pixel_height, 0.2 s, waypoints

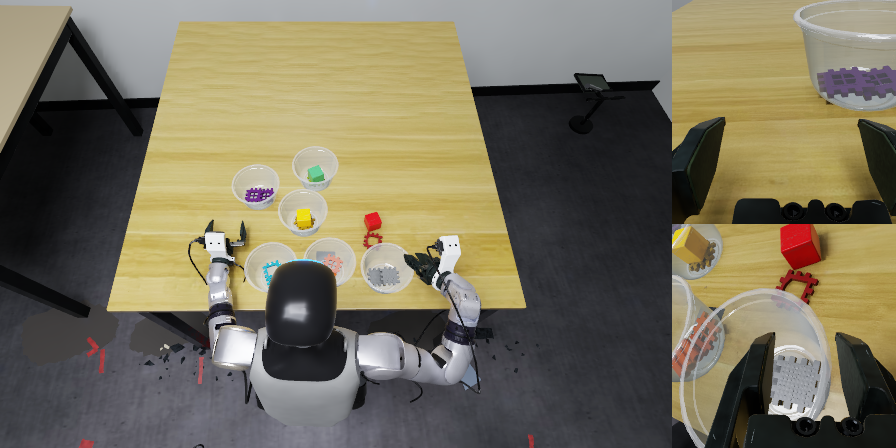R 213 912 383, -46 52 72, 88 41 26, 36. L -304 983 512, 0 6 100, 100 6 0, 82. Camera 1028, 1 89 46, 100 -1 0

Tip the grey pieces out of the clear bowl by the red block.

R408256089499500499501
